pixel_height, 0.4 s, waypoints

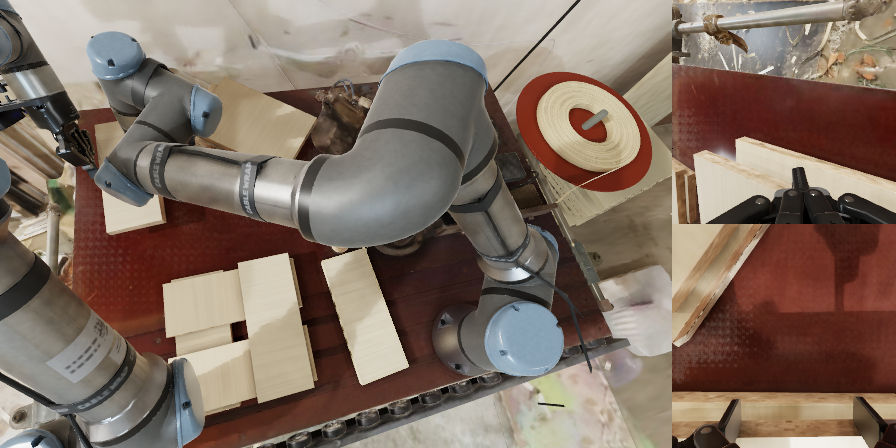R -339 701 384, -17 98 -6, 32 0 -95, 88. L -465 685 347, 23 81 -54, -26 59 77, 0. Camera 747, 10 93 34, 99 -11 0

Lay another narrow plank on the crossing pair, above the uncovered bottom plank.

R161177054500500502500 L101184066500501499500
